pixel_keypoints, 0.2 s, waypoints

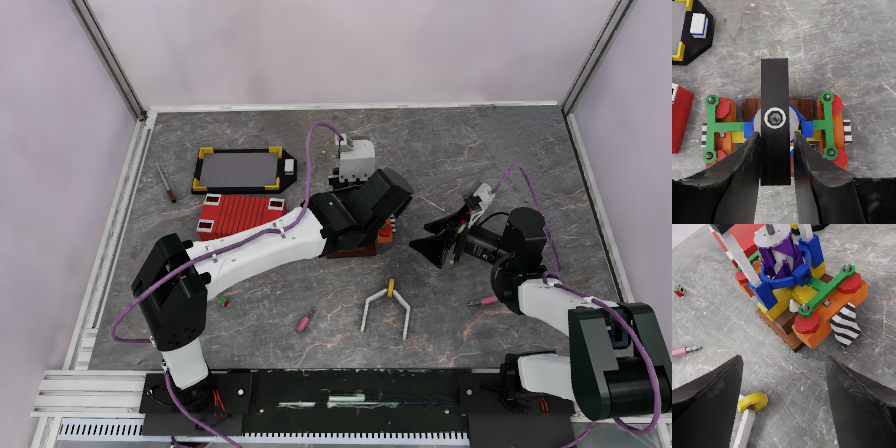R 172 20 927, -83 -39 39, 55 -50 67, 59. L 31 -58 911, -5 -52 85, 100 -7 1, 21. Camera 956, -3 -50 -86

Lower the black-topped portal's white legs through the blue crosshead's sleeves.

R644553500577532498595499502 L520507505521458505507459505
